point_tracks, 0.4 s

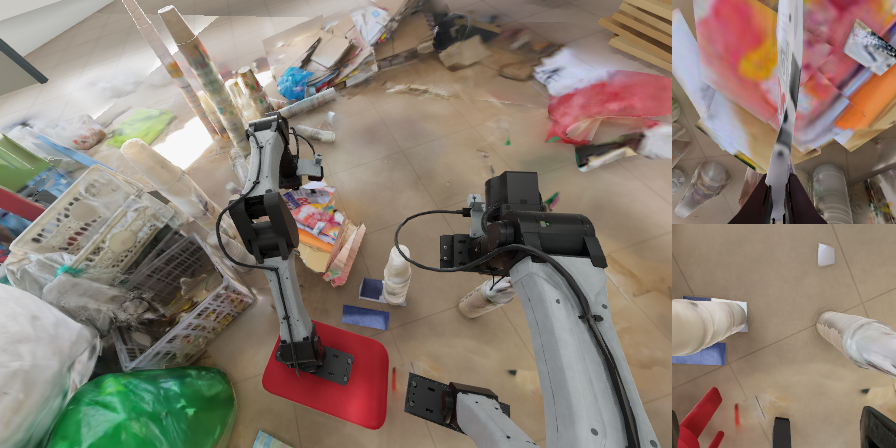R 270 72 510, 16 23 96, 98 6 -18, 87. L -128 -122 794, 11 38 92, 10 92 -39, 8. Camera 964, -16 -49 -86
0: (494.1, 251.7, 0.394)
1: (440.1, 257.0, 0.519)
2: (496.4, 261.1, 0.500)
10: (284.7, 163.3, 0.684)
11: (296.0, 189.8, 0.789)
12: (295.7, 182.2, 0.800)

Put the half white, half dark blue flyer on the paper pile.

0: (454.4, 238.3, 0.402)
1: (407.7, 250.6, 0.523)
2: (462.3, 246.4, 0.512)
10: (286.3, 178.5, 0.675)
11: (298.9, 203.0, 0.779)
12: (298.5, 197.6, 0.788)
